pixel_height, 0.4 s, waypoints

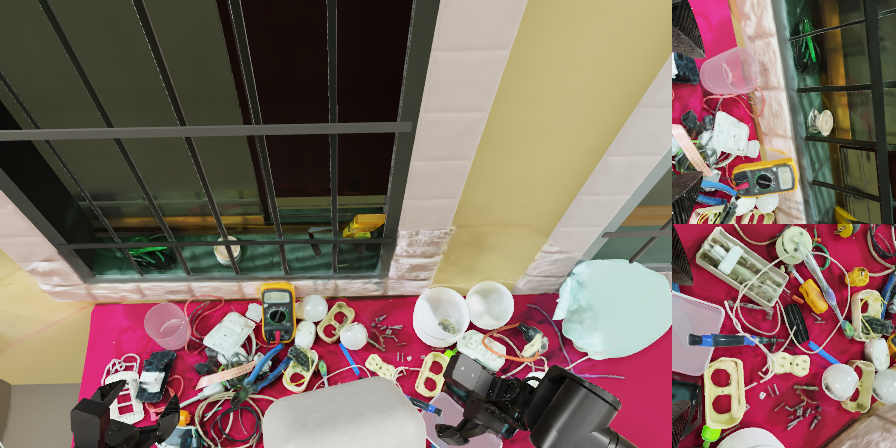R 204 1196 251, -39 89 22, 47 -1 88, 92. L -335 1101 262, 22 56 80, 97 0 -26, 92. Camera 1334, 0 88 47, 100 1 0

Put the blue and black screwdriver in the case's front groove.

R434404101500500501462
